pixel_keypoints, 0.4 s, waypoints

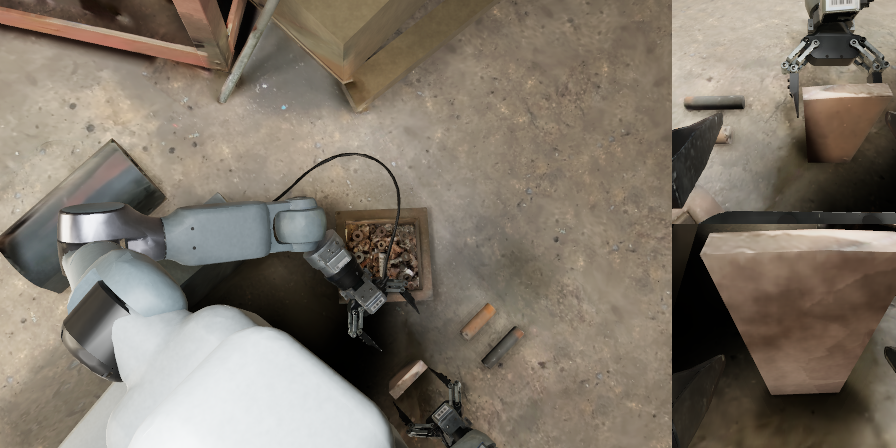R 156 334 1343, -59 -54 60, 72 -68 10, 100. L 125 210 1249, 65 71 27, -72 69 -11, 101. Camera 1455, 0 -17 -98

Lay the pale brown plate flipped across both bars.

R610794506550765506592701506 L525598500541696500587627500
